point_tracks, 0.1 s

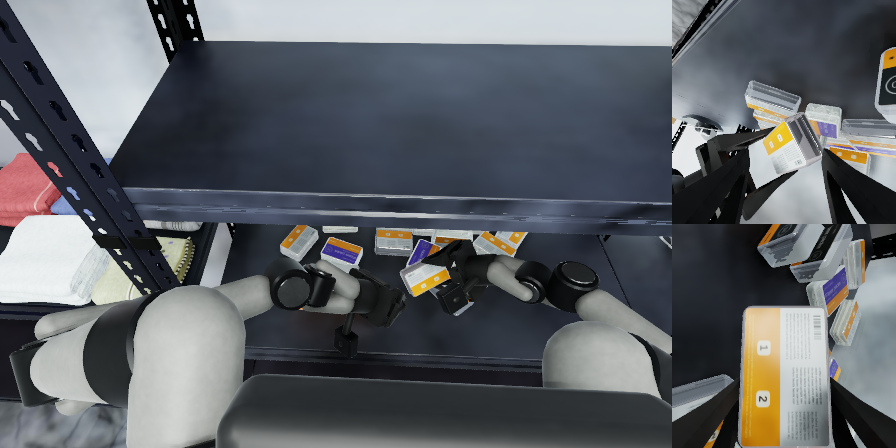R 197 98 805, -64 13 76, -44 -87 -23, 56. L 108 140 747, 65 18 74, -67 -34 66, 51. Camera 783, -1 -63 -78
0: (488.0, 269.8, 0.714)
1: (440.2, 287.9, 0.814)
2: (425.6, 256.4, 0.796)
10: (354.0, 295.6, 0.658)
11: (379.2, 289.9, 0.770)
12: (407.9, 307.4, 0.723)

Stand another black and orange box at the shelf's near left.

0: (487.0, 271.3, 0.709)
1: (434.1, 280.3, 0.803)
2: (425.5, 269.1, 0.788)
10: (356.8, 294.9, 0.654)
11: (383.4, 288.6, 0.765)
12: (411.6, 308.1, 0.717)
